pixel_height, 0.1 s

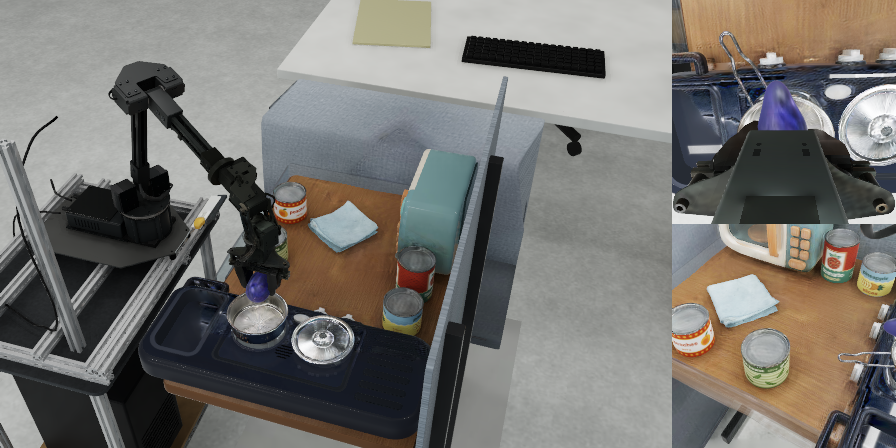R -121 827 812, -1 100 1, 94 1 -34, 36. Camera 956, 0 66 75, 100 0 0

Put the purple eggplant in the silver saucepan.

R253306105498495499464
